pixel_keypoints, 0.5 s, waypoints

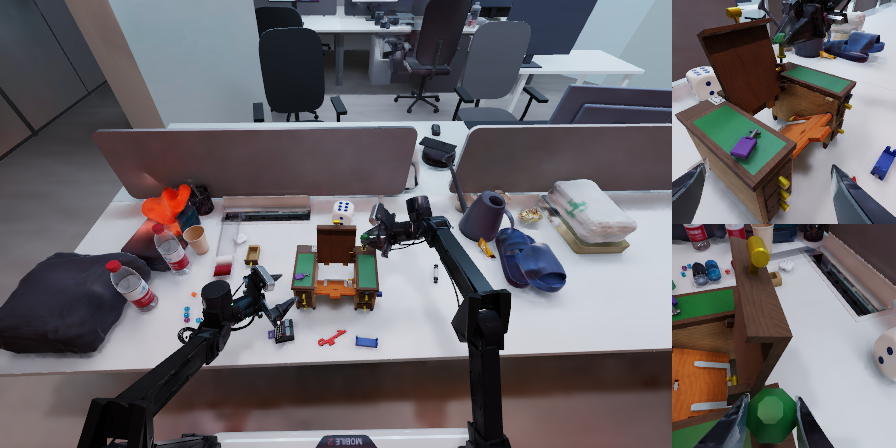R 94 43 890, -84 16 52, 28 -69 66, 30. L -135 173 778, 76 -28 58, 62 59 -53, 83. Camera 865, 1 -69 -72

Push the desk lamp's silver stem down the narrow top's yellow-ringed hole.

R566518515528532520531520509 L408625500462618497440575503
